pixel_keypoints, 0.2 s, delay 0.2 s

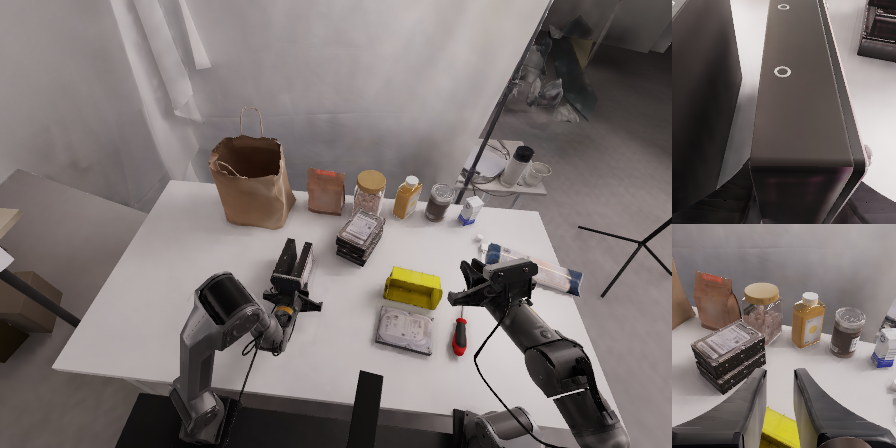R 272 86 645, -21 -52 83, 98 -15 15, 16. L -105 181 936, 18 -37 91, 98 18 -12, 26. Camera 871, 2 -64 -77

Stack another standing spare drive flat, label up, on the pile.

R674630500626566500642561500 L452623471469586476462584473
